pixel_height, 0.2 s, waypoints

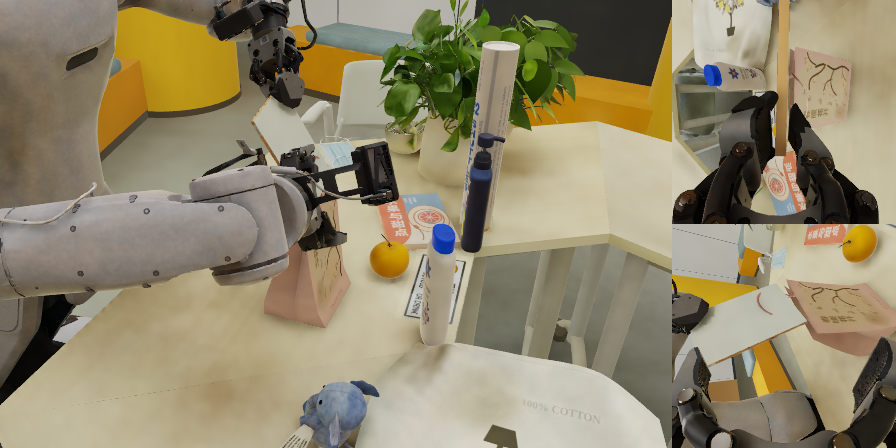R -20 361 680, 28 34 90, 23 89 -40, 121. L -85 303 871, 18 72 -67, -84 46 27, 8. Camera 656, 0 51 86, 100 0 0

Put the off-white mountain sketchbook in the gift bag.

R321194296500500500500 L279107348500500501492
